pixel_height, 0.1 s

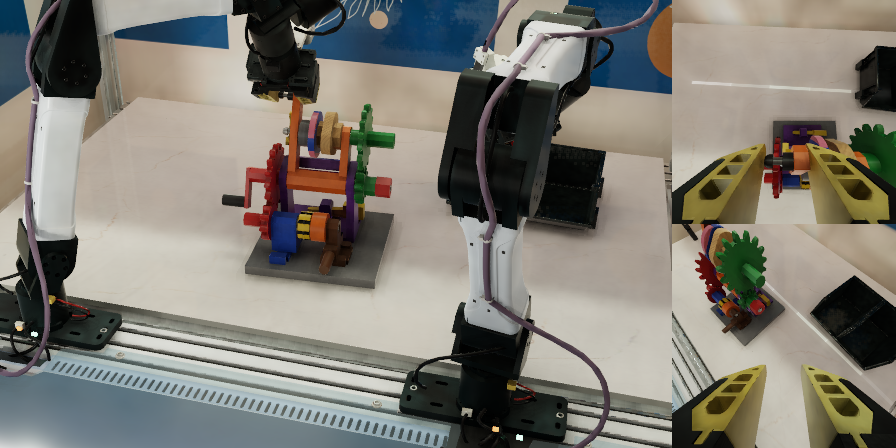R 207 526 1070, -36 75 56, 84 1 54, 33. L -68 524 1232, 12 82 56, 98 0 -19, 37. Camera 756, 0 52 85, 100 0 0

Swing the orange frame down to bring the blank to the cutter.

R487144230500500500501 L291096233500500500493
